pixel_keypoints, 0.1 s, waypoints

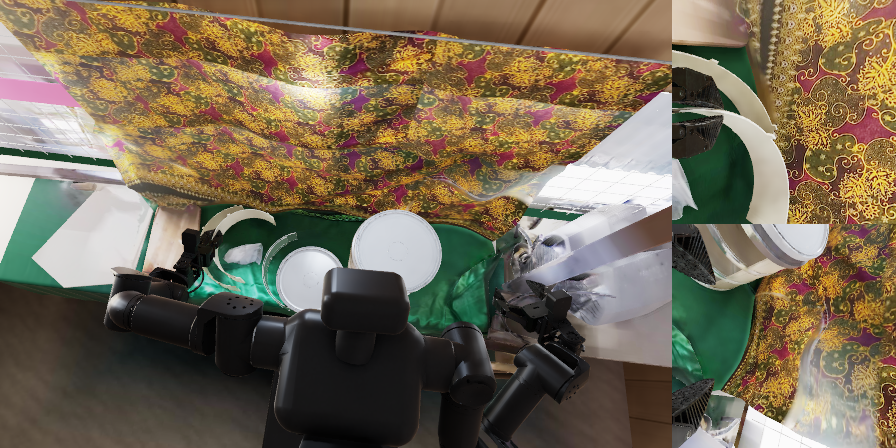R 498 167 1160, -22 -54 81, 97 -20 13, 95. L -430 31 1441, 16 -52 84, 98 20 -6, 7. Camera 1500, 2 -34 -94

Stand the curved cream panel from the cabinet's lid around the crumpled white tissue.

L367544521383517519379516519
